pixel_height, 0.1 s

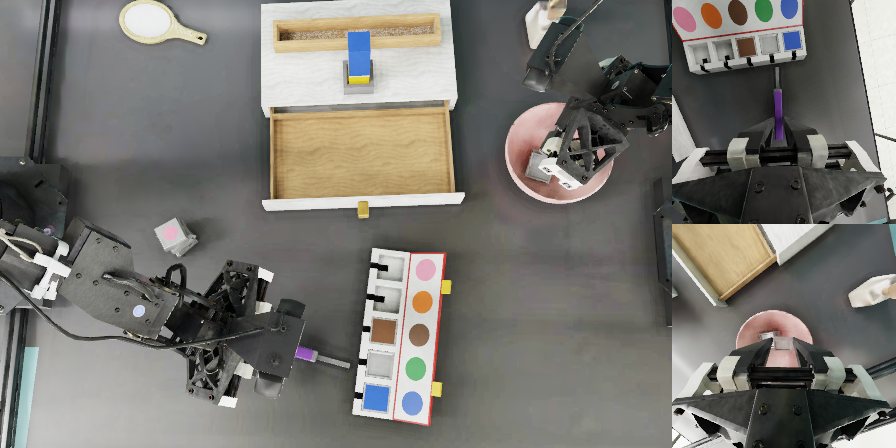R 246 745 290, -27 95 17, 53 0 85, 31. L -106 773 39, 40 91 -11, -26 0 -97, 14. Camera 804, -3 97 24, 100 4 0

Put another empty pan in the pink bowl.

R556137057500500499490 L271344031500500500486
